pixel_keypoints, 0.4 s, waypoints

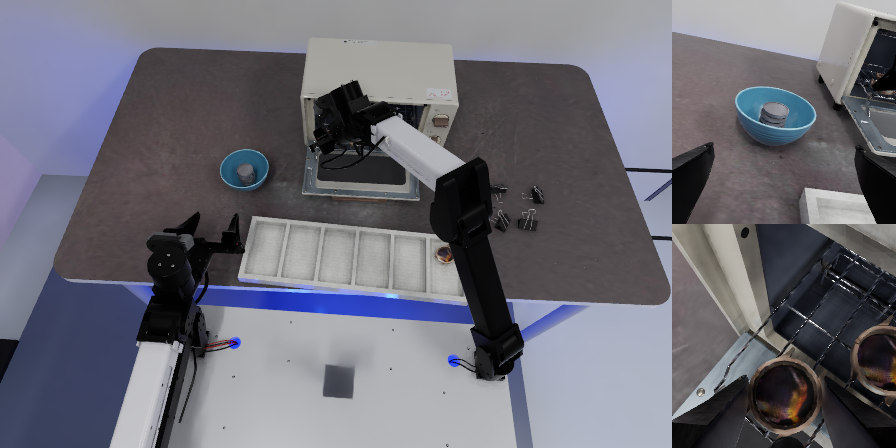R -13 -216 1001, -37 -8 93, 83 -47 29, 45. L -252 -11 848, 20 -76 62, 97 5 -25, 88. Camera 857, 2 -49 -87

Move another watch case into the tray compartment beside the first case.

R520364481491379485509366482
